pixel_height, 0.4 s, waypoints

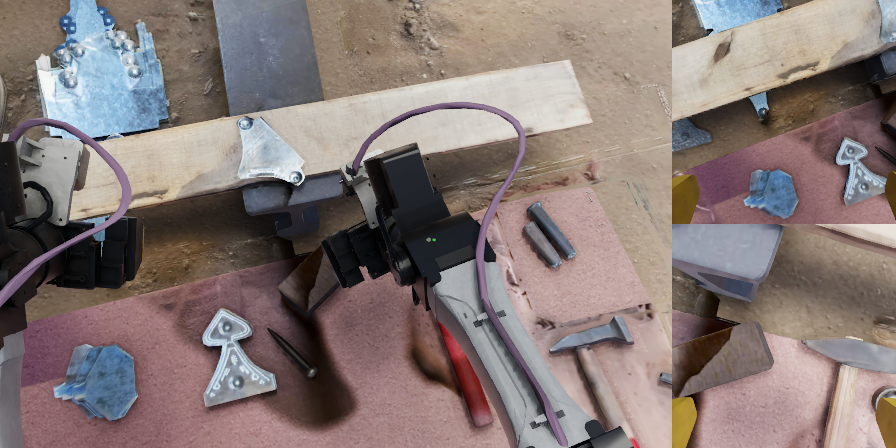R 52 932 293, -21 91 36, 88 2 47, 93. L -261 771 243, 5 89 46, 100 -1 -9, 94. Camera 1063, 0 95 31, 100 0 0

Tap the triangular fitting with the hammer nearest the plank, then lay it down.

R441274088499520497501 L074233292
